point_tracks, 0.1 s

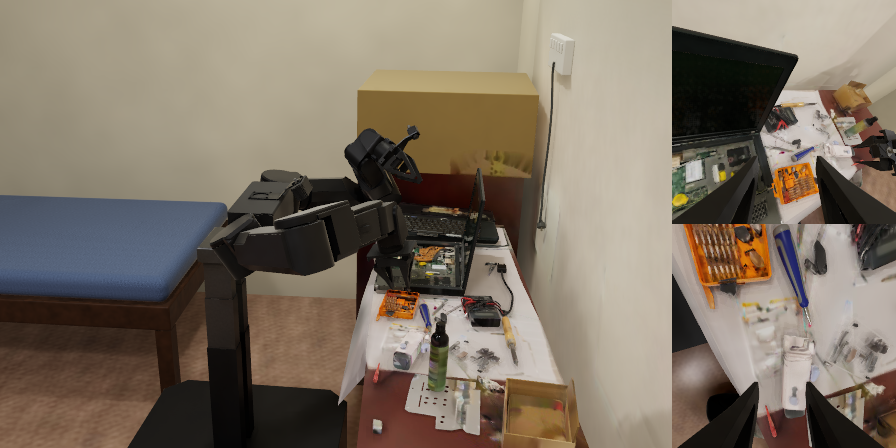R 145 135 1590, 24 90 36, 91 -9 -40, 36. L 209 -124 1851, 64 61 -46, -45 -19 -87, 44. Base. Camera 807, 0 -94 -34
0: (388.3, 236.2, 1.547)
1: (388.3, 284.0, 1.601)
2: (411.4, 282.7, 1.579)
10: (384.5, 151.7, 1.906)
11: (410.5, 174.4, 1.823)
12: (419.0, 180.3, 1.879)
base: (0.000, 0.000, 0.000)

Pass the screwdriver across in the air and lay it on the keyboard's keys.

0: (397.6, 239.9, 1.563)
1: (394.2, 287.6, 1.615)
2: (417.9, 286.5, 1.597)
10: (384.4, 151.7, 1.906)
11: (410.4, 174.3, 1.822)
12: (419.1, 180.3, 1.879)
base: (0.000, 0.000, -0.001)
